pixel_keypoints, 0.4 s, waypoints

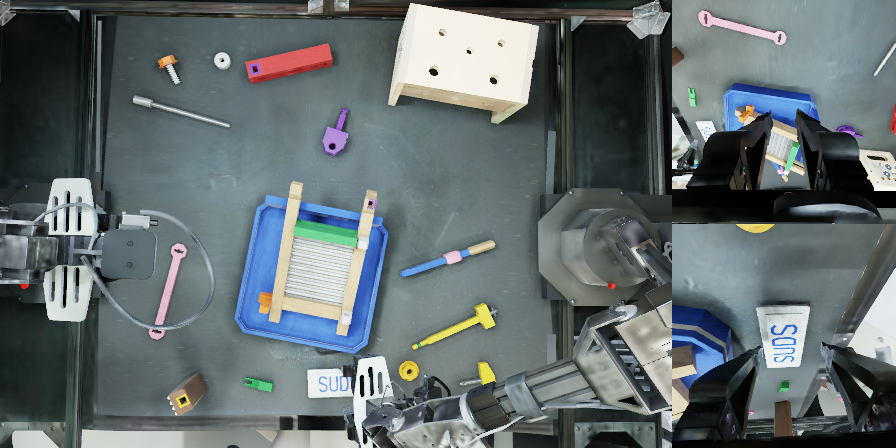R 19 287 818, -31 7 95, 4 100 -6, 60. L -263 29 603, 23 5 97, 1 -100 4, 20. Camera 859, 2 -5 -100

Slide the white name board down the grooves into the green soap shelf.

R537773516512708515513772517 L218534500294513500293555500
